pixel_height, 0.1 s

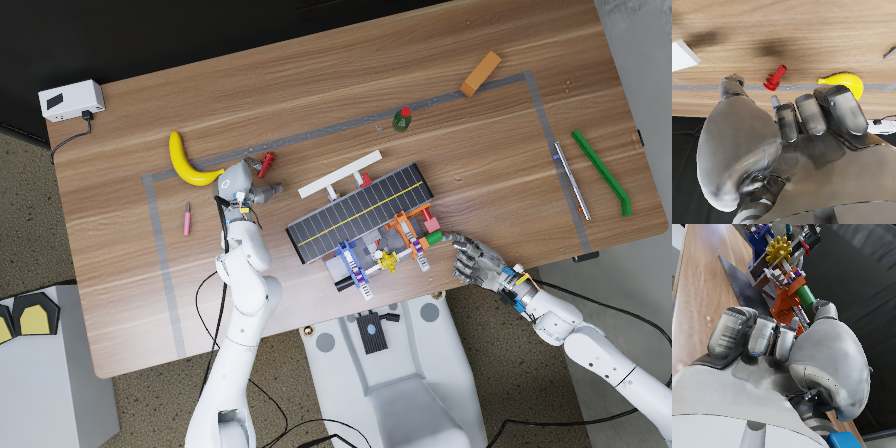R 261 1019 68, -90 -41 17, 34 -88 -33, 34, tips -64 -143 230, -61 -185 230, -28 -145 132, -7 -147 129, 13 -153 122. L -155 1037 218, 31 95 10, -73 17 66, 56, tips -73 135 219, -74 203 221, -33 152 123, -12 154 120, 8 159 113. Camera 1133, 0 99 11, 100 0 0

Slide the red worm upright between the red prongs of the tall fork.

R450243115500500500502t500500500i500500500 L264169094499497500503t500500500i500500500m500500500
